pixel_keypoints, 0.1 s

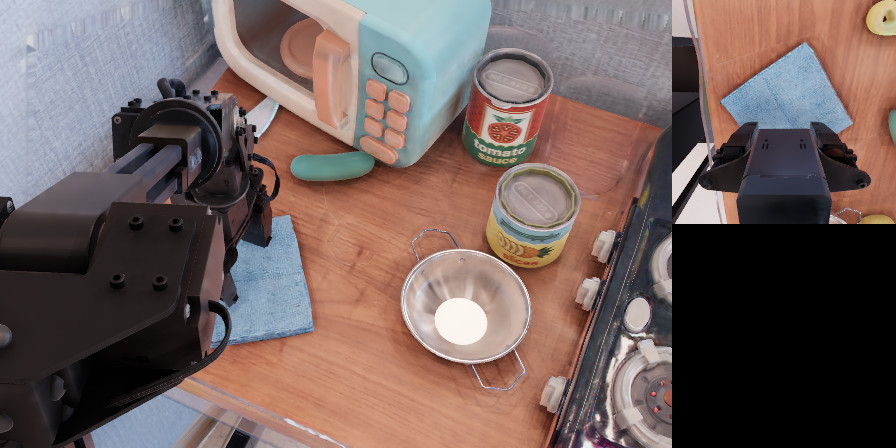R -75 28 634, 1 56 83, 40 -76 51, 51. Camera 585, 0 -56 -83

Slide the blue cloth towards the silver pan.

R386435525382631521426515523
